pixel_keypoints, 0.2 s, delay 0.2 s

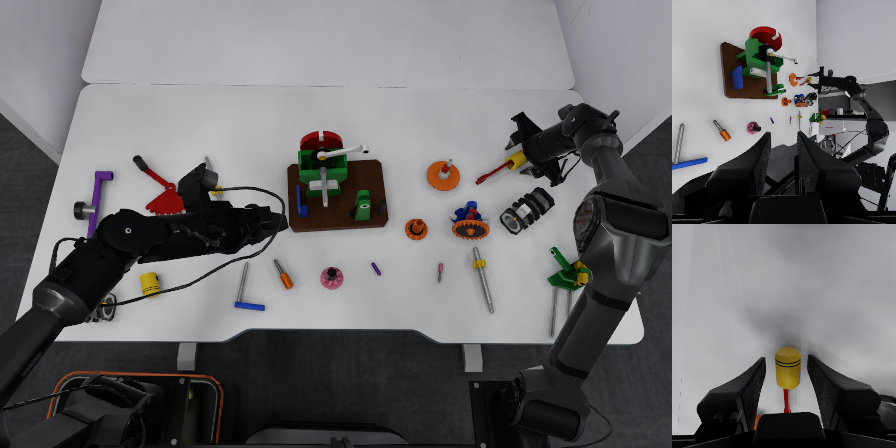R 401 -145 964, -12 9 99, 50 87 -2, 54. L -97 2 666, 69 -8 72, 68 -27 -68, 33. Camera 849, 2 -39 -92

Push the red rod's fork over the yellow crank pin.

R715379500678390499685411500 L364514500446496503427509498
